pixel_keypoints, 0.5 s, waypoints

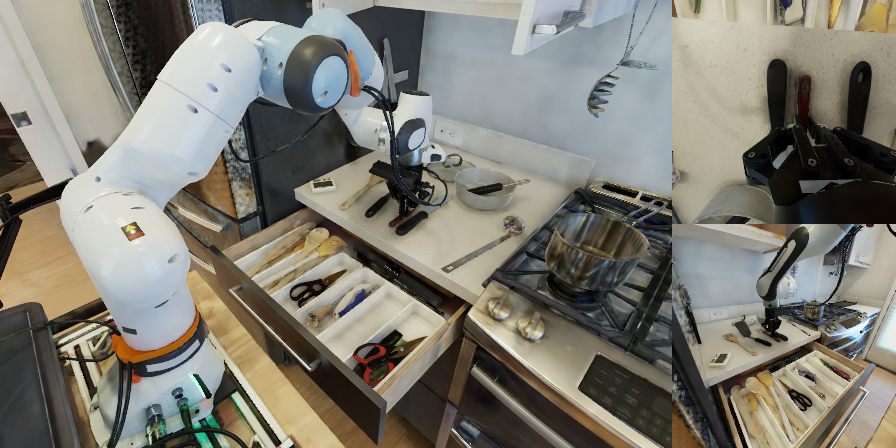R 202 -38 1106, 3 80 60, -73 -39 56, 18. Camera 652, -3 -80 -60

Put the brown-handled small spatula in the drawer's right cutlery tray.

R563423462563482469557477460
